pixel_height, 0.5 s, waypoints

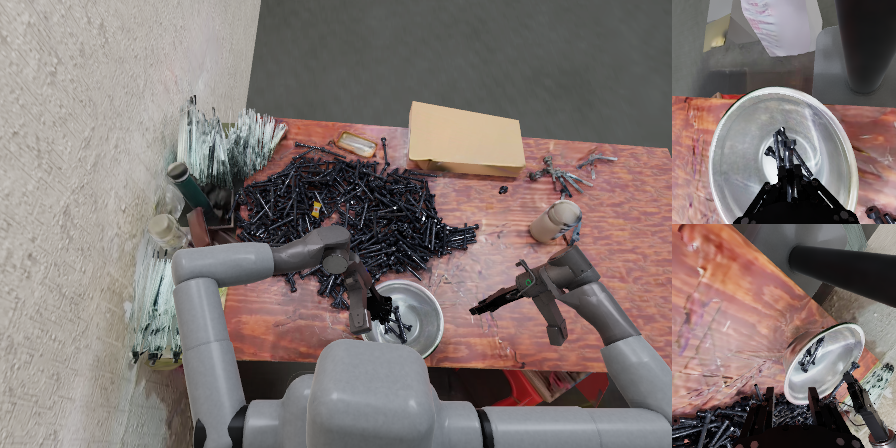R 352 1044 290, -51 86 -7, -70 -46 -54, 38. L 116 1104 272, 44 79 -43, -89 42 -16, 8. Camera 1217, -1 89 45, 100 1 0

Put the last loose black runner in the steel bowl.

R479307172500500500501 L399323073501500495493
